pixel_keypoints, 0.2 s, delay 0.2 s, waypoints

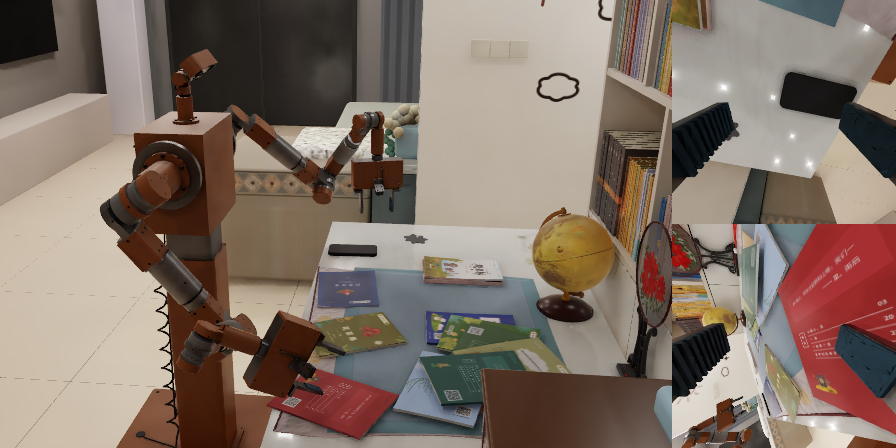R -18 305 1471, 78 37 50, -47 87 10, 88. L 130 -52 2253, 1 94 34, -99 6 -14, 88. Base. Head 0 52. Camera 877, 0 -94 -34

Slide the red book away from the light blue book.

R447694499507682499481752499 L541422500525477501556475500 B500500501 E500499
